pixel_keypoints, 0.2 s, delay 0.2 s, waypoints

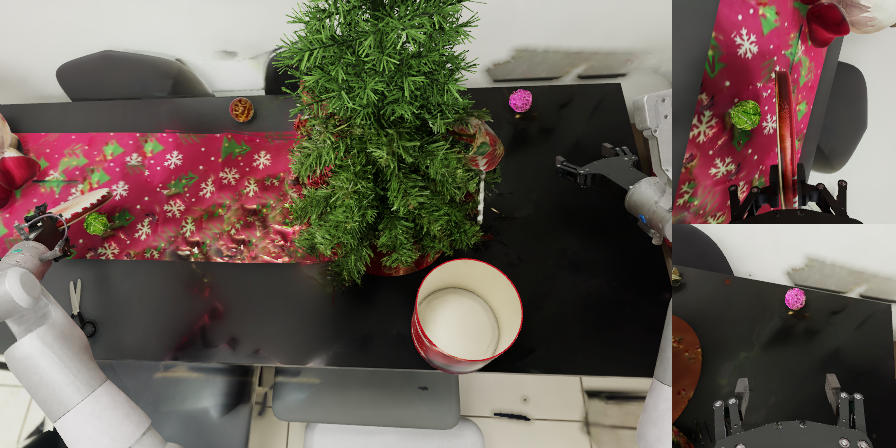R 404 -107 750, -13 -50 85, 96 -27 -1, 71. L -491 1 820, -23 -37 90, -33 -84 -43, 15. Camera 856, -11 -40 -91

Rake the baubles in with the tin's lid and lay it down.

L213516494231469498238483491
